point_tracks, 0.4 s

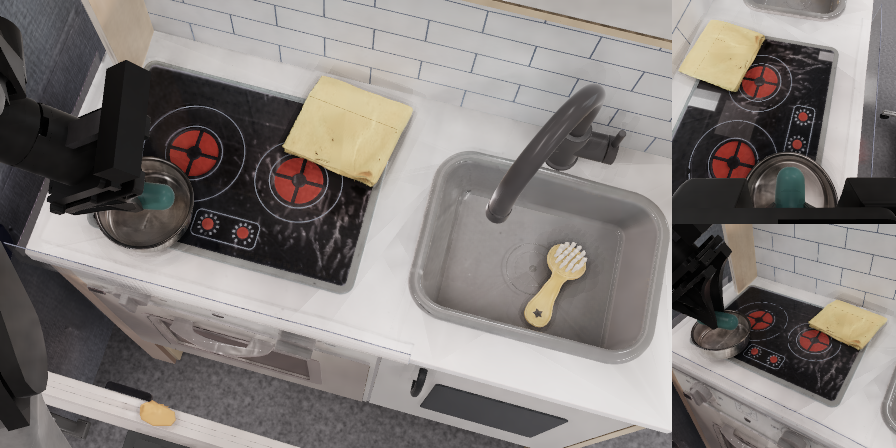R -197 -30 840, 64 26 73, -3 95 -31, 20. Camera 841, 0 -32 -95
0: (19.2, 154.2, 0.752)
1: (133.7, 173.8, 0.846)
2: (129.4, 213.0, 0.833)

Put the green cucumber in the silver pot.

0: (30.4, 166.7, 0.780)
1: (139.0, 193.9, 0.870)
2: (137.0, 212.9, 0.864)
